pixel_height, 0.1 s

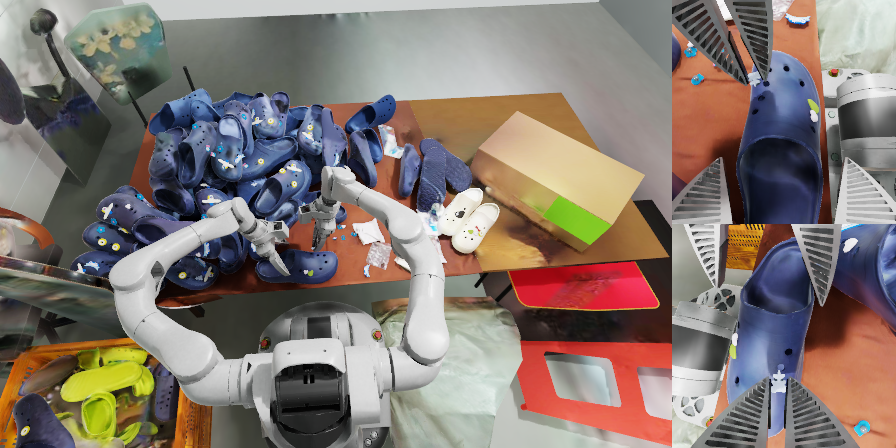R -82 1189 679, -22 95 -22, -30 14 94, 16. L -192 1191 630, 37 93 1, 9 -3 -100, 119. Camera 1298, 0 84 55, 100 1 0

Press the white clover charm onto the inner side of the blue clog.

R317246109500500499486 L287260093501499500501
